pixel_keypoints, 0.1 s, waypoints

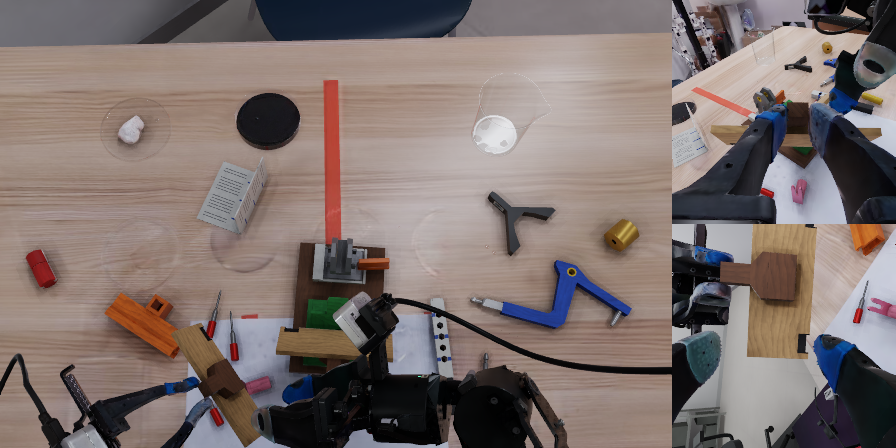R -56 166 627, -94 8 34, 33 -11 94, 60. L -121 149 606, 81 -53 25, 58 80 -17, 13. Camera 814, 0 -33 -94

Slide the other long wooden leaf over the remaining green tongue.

R599772498452794501487736504 L255862478382745495369718493
